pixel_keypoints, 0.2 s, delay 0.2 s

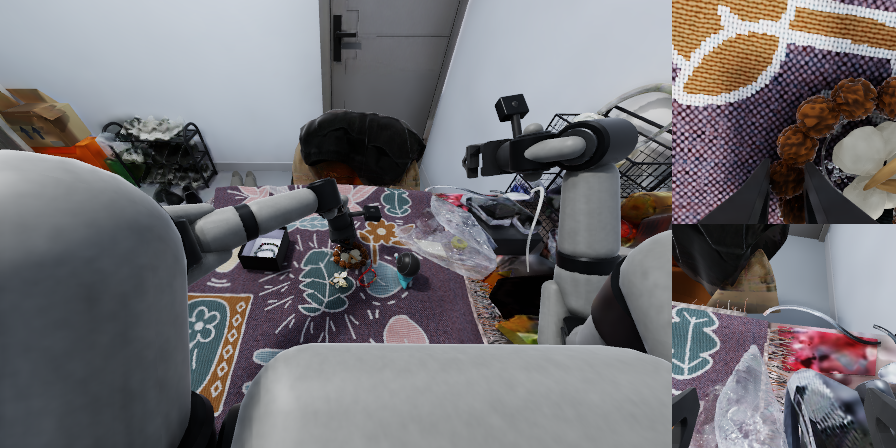R 345 -147 542, 8 -19 98, 99 -12 -10, 89. L 36 54 690, 28 64 71, 11 72 -69, 17. Base. Camera 551, 0 -70 -72

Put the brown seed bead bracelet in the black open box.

R685397500624410500674399500 L501480473513528481511517472 B500500500
